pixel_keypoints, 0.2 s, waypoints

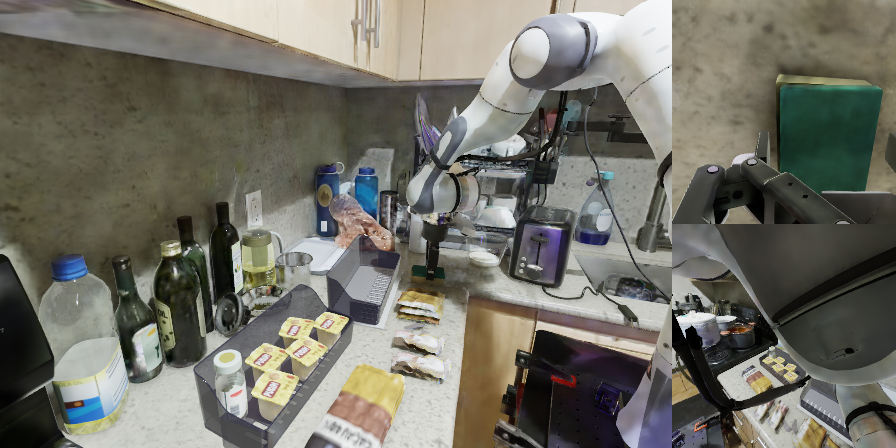R 280 147 1061, -3 94 33, -21 32 -92, 84. Camera 487, 1 -95 -31

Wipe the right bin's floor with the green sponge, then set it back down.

R595518507592570475592578535
